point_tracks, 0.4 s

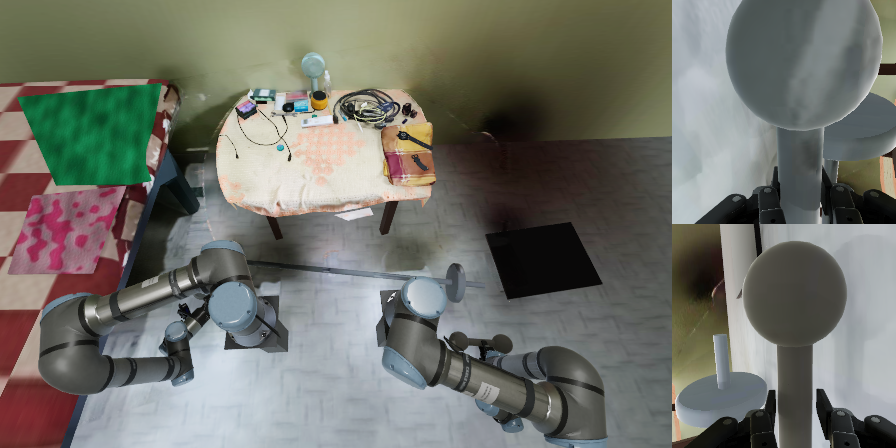R 654 541 1318, 5 -61 79, -4 79 61, 39. L -541 333 1406, 43 -56 71, 8 -75 -65, 33. Camera 1469, -1 -48 -88
0: (493.0, 372.8, 1.224)
1: (485.2, 342.0, 1.300)
2: (480.7, 349.1, 1.336)
10: (202.9, 313.9, 1.321)
11: (220.9, 290.9, 1.389)
12: (222.8, 297.6, 1.423)

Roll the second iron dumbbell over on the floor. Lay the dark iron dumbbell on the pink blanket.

0: (493.0, 372.8, 1.224)
1: (485.2, 342.0, 1.301)
2: (480.7, 349.1, 1.337)
10: (195.0, 306.9, 1.243)
11: (214.3, 283.8, 1.313)
12: (215.4, 286.3, 1.328)
